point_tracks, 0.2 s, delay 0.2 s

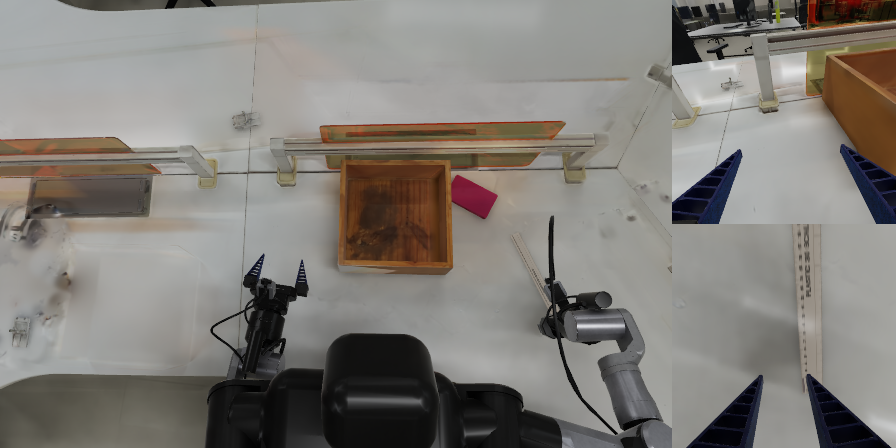R 580 262 1298, 5 12 99, 94 -33 -1, 45. L -144 96 1295, 17 -88 44, 99 14 -9, 103. Camera 1406, -6 -24 -97
0: (572.0, 326.1, 1.179)
1: (540.9, 325.9, 1.298)
2: (564.0, 317.9, 1.298)
10: (272.1, 302.9, 1.243)
11: (304.8, 263.5, 1.290)
12: (259.8, 256.6, 1.301)

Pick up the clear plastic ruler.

0: (578.3, 324.8, 1.185)
1: (547.6, 327.8, 1.303)
2: (570.2, 319.5, 1.303)
